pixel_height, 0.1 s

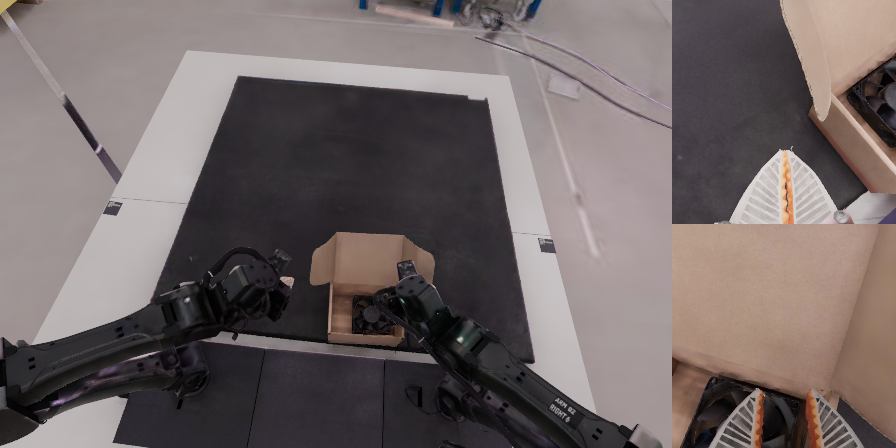R 151 743 297, -20 68 71, 97 3 25, 22. L -84 705 294, 49 67 56, 78 -5 -63, 0. Camera 885, 2 85 53, 100 -3 0

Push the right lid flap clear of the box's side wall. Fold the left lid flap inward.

R404279141514499501501 L286270182495457502500
